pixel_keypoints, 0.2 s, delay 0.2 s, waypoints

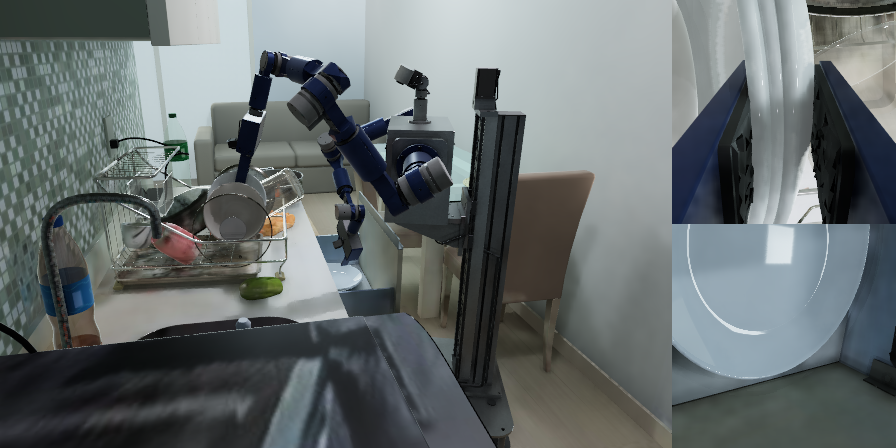R 23 120 1974, -21 53 82, -26 -84 48, 76. L -250 -122 1314, -27 89 37, -3 -39 92, 15. Camera 573, 0 -94 -34

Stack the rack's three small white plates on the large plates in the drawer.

R510466498508511487499490490 L425329506415393501413396511
